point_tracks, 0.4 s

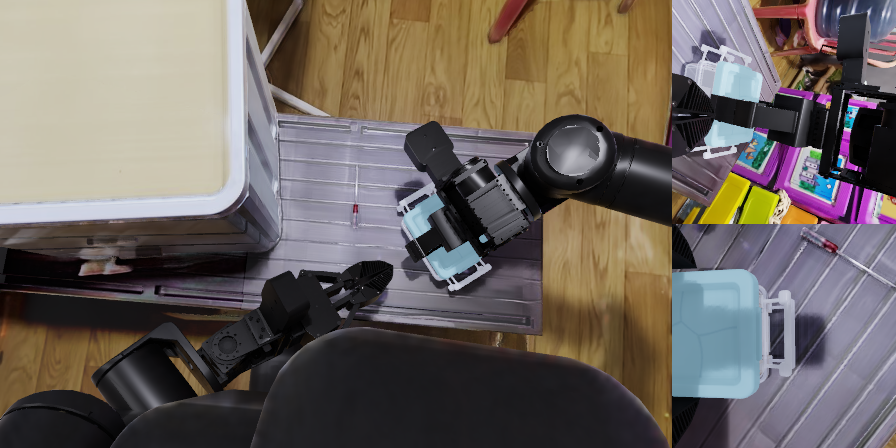R 168 17 778, -1 19 98, 86 -50 10, 94. L 64 68 690, 83 -37 42, 51 79 -32, 0. Camera 832, 0 -19 -98
0: (464.1, 219.7, 0.661)
1: (413.2, 254.0, 0.772)
2: (474.8, 216.7, 0.784)
10: (308.3, 312.3, 0.640)
11: (386.7, 279.8, 0.687)
12: (378.8, 267.7, 0.693)

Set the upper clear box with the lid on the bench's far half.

0: (462.4, 222.6, 0.661)
1: (413.0, 256.2, 0.774)
2: (473.9, 218.9, 0.784)
10: (308.3, 312.3, 0.639)
11: (386.7, 279.9, 0.687)
12: (378.7, 267.9, 0.693)
